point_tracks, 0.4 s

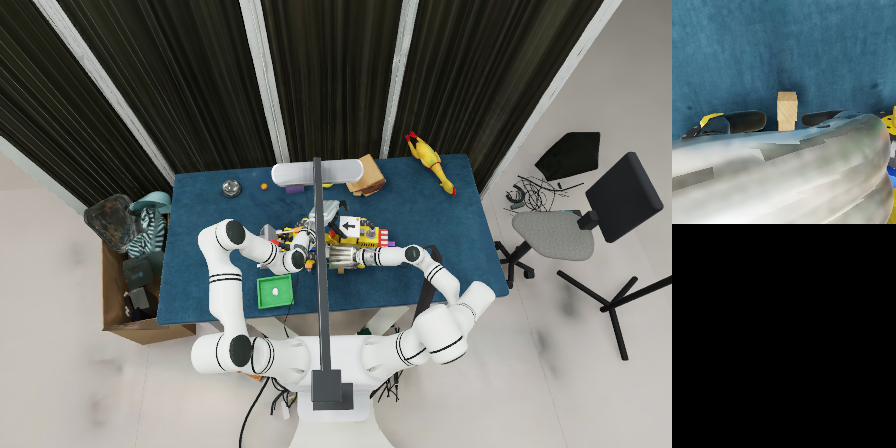R 22 146 1392, 0 46 89, -100 -5 3, 33, tips -7 89 125, -20 118 149, -18 82 83, -33 77 73, -53 77 67. L 29 -2 1321, 68 37 64, 6 -89 45, 88, tips -2 66 154, 9 149 162, 19 77 104, 39 77 99, 54 76 80. Camera 1356, 0 -45 -89
0: (342.5, 252.2, 1.285)
1: (349.7, 266.0, 1.391)
2: (334.6, 265.2, 1.393)
3: (-0.007, 0.089, 0.125)
4: (-0.020, 0.118, 0.149)
5: (-0.018, 0.082, 0.083)
6: (-0.033, 0.077, 0.073)
7: (-0.053, 0.077, 0.067)
10: (319.4, 209.5, 1.244)
11: (345.6, 209.3, 1.345)
12: (343.9, 238.3, 1.297)
13: (-0.002, 0.066, 0.154)
14: (0.009, 0.149, 0.162)
15: (0.019, 0.077, 0.104)
16: (0.039, 0.077, 0.099)
17: (0.054, 0.076, 0.080)

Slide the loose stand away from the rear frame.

0: (342.2, 253.7, 1.296)
1: (350.4, 267.5, 1.401)
2: (333.4, 266.5, 1.403)
4: (-0.020, 0.117, 0.149)
10: (319.4, 209.5, 1.244)
11: (345.7, 208.2, 1.347)
12: (343.9, 239.4, 1.295)
